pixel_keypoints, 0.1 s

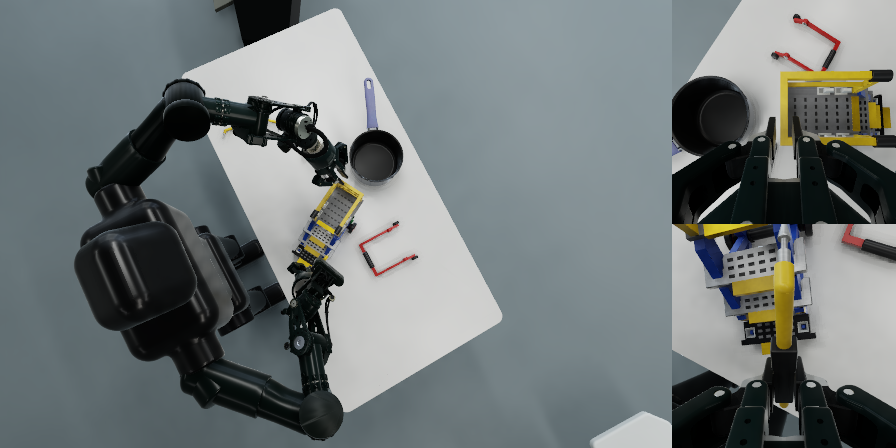R -72 135 1336, 2 -21 98, 75 65 13, 17. L 16 -124 1276, 42 39 82, -55 83 -12, 18. Camera 1512, 0 -14 -99

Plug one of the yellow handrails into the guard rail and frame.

R470588499475565500481571497 L486398500503438500509425500
